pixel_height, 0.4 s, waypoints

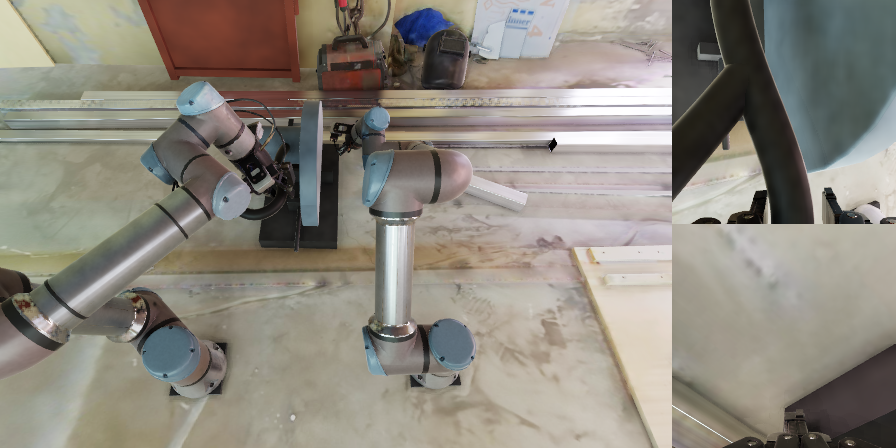R 34 1036 974, -34 86 39, -69 5 -72, 0. L -125 723 526, 42 90 -6, 90 -43 -5, 40. Camera 1084, 1 85 52, 100 -1 0

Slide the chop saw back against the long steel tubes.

R342149047499500501500 L287195362500499499499
